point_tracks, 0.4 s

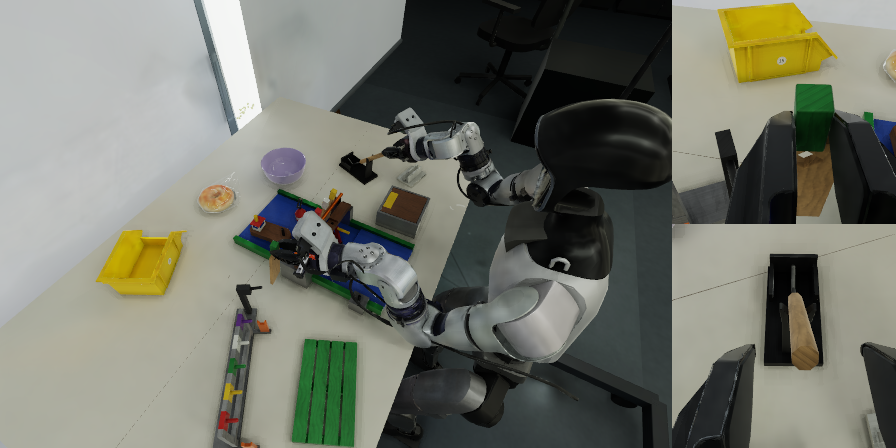R 143 -195 879, -56 -15 82, 75 -51 42, 42. L -106 46 614, -92 -11 37, 33 -73 59, 12. Camera 701, 0 -64 -77
0: (426.7, 147.3, 0.781)
1: (382.6, 154.1, 0.866)
2: (399.0, 144.0, 0.892)
10: (338.8, 259.5, 0.569)
11: (281.5, 242.6, 0.623)
12: (273.7, 256.5, 0.604)

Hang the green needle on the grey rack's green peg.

0: (426.7, 147.3, 0.781)
1: (382.7, 154.1, 0.867)
2: (398.9, 144.0, 0.892)
10: (341.8, 286.6, 0.551)
11: (277.5, 276.4, 0.594)
12: (273.8, 286.3, 0.582)
